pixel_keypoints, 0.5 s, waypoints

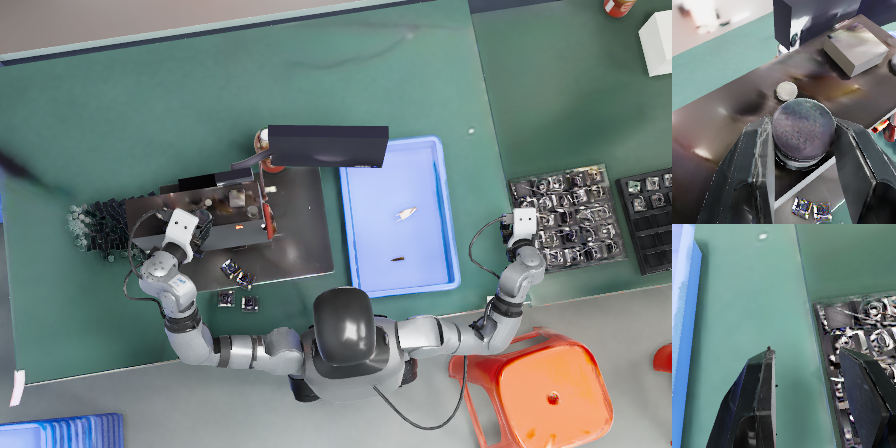R 402 -15 1901, -5 -63 78, 100 -6 1, 35. L -266 -13 1663, 38 -63 67, 89 44 -10, 31. Camera 2013, 0 -19 -98

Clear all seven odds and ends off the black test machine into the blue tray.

R687541500662491500688489500 L341548484378488481368481479
